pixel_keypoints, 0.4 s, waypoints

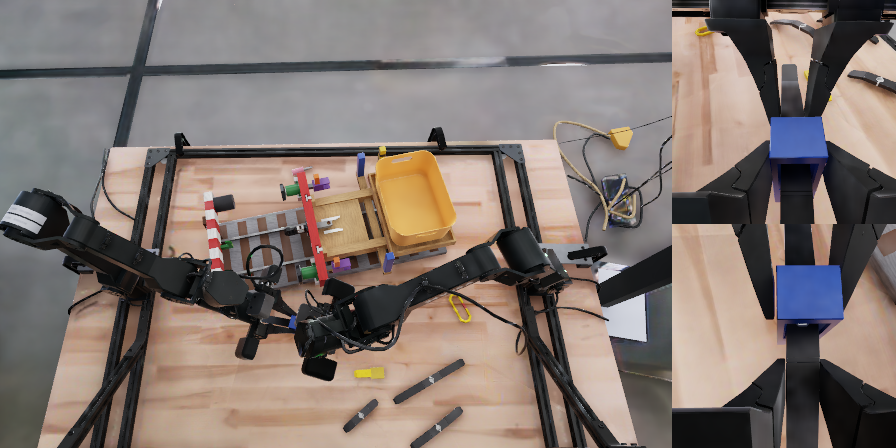R -47 216 919, -48 24 84, 25 -89 39, 15. L -87 201 910, 85 40 35, -24 88 -40, 25. Camera 1017, -1 -43 -90

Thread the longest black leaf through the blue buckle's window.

R504654503474665506476651499 L403619500456655506458641495
